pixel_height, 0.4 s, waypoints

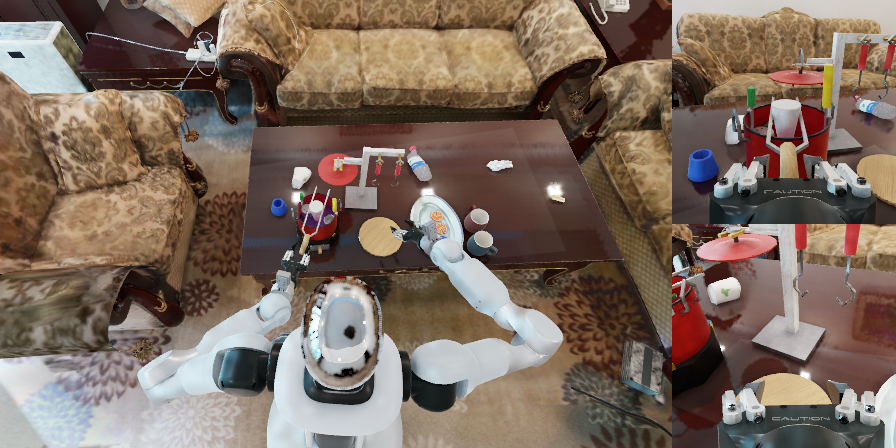R 262 1237 684, -38 60 71, 90 5 44, 70. L -115 1192 571, 22 31 92, 97 0 -23, 39. Camera 1405, 1 87 48, 100 -1 0

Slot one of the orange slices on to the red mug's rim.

R419220118490536496501 L292248260501499499501
